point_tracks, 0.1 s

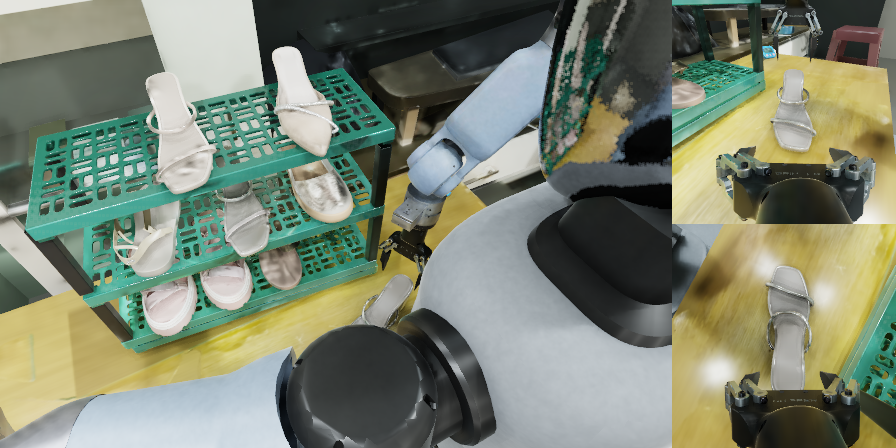R 144 124 915, -12 76 64, -78 -47 41, 83. L -39 306 806, 55 -18 82, 78 47 -42, 99. Camera 887, 0 -66 -75
0: (411.8, 239.9, 0.838)
1: (419.0, 290.6, 0.894)
2: (380.6, 266.9, 0.936)
10: (276.5, 410.5, 0.708)
11: (339.9, 396.3, 0.781)
12: (294.8, 358.7, 0.831)

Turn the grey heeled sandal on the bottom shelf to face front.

0: (423.3, 226.0, 0.840)
1: (428.6, 278.6, 0.893)
2: (389.6, 254.8, 0.936)
10: (276.6, 410.4, 0.708)
11: (340.0, 396.2, 0.781)
12: (294.7, 358.5, 0.831)
